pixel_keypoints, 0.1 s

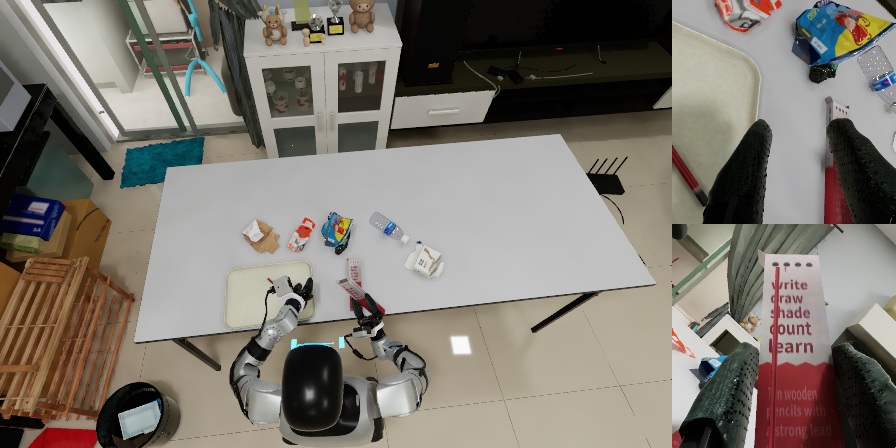R 79 236 1124, -41 -91 0, 74 -33 -58, 42. L -100 192 1138, 21 -41 89, 82 -42 -39, 33. Camera 1185, 0 -54 -84

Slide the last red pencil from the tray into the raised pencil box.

R540663500522612489528610511 L457611522467584538452601522
